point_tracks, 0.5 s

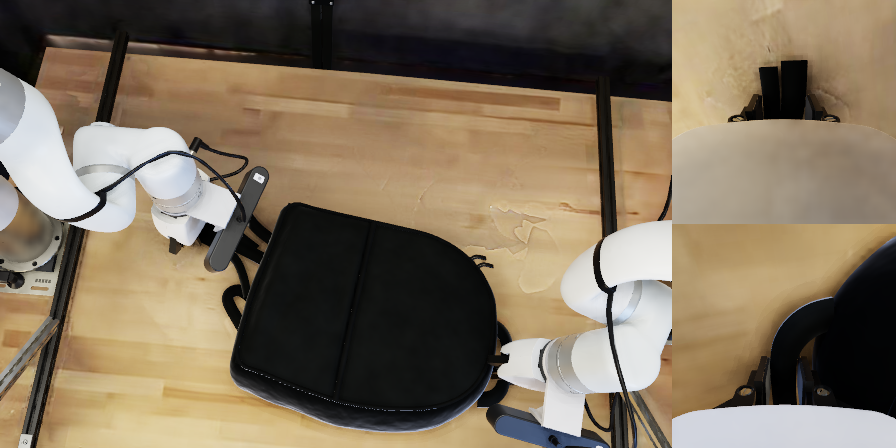R 272 237 1055, -27 27 93, -93 -31 -18, 24. L -236 7 1134, -2 33 94, 37 -87 32, 40. Camera 1091, 2 -33 -94
0: (548.9, 367.3, 0.944)
1: (518.6, 376.1, 1.059)
2: (494.1, 368.7, 1.051)
10: (184.3, 202.3, 1.021)
11: (205.9, 212.5, 1.144)
12: (190.5, 243.3, 1.124)

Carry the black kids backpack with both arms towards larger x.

0: (550.5, 367.4, 0.937)
1: (517.0, 374.7, 1.051)
2: (498.1, 369.1, 1.045)
10: (183.4, 200.6, 1.014)
11: (200.1, 221.3, 1.130)
12: (195.0, 231.6, 1.124)
